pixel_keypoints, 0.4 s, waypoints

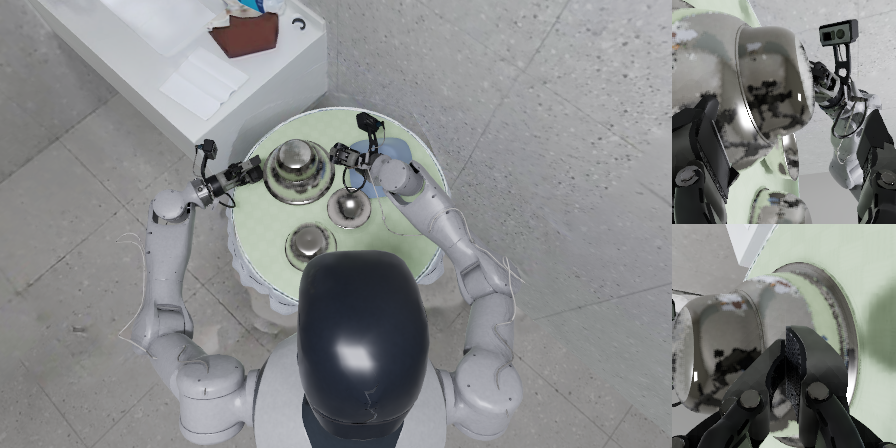R -10 -202 1197, -70 -39 60, 62 10 78, 0. L -206 -160 1151, 86 -48 19, 14 -14 -98, 82. Camera 1142, -1 -32 -95

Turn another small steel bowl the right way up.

R527412508493390506498394506 L386441506424401508427417501
